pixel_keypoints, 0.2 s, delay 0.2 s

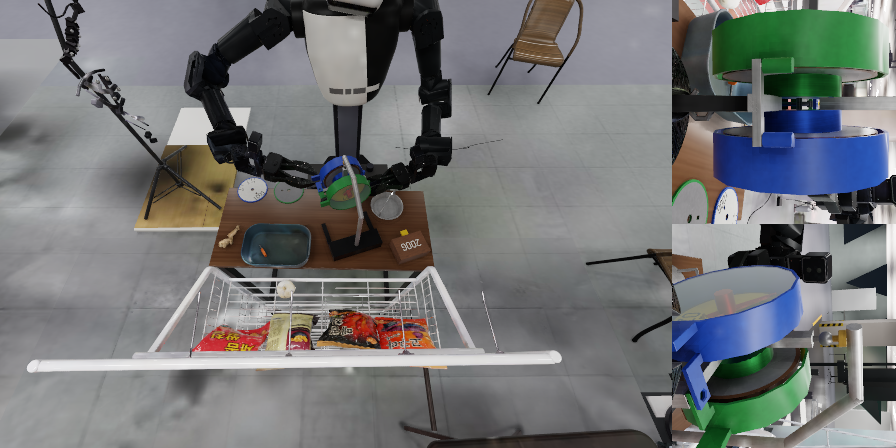R -75 -154 882, 97 25 5, -20 87 -44, 32. L 101 -122 945, -94 34 -2, -32 -84 43, 11. Camera 953, 0 -46 -89

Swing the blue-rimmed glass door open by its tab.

R444395533480403528473422525 L555423513525442502527449508
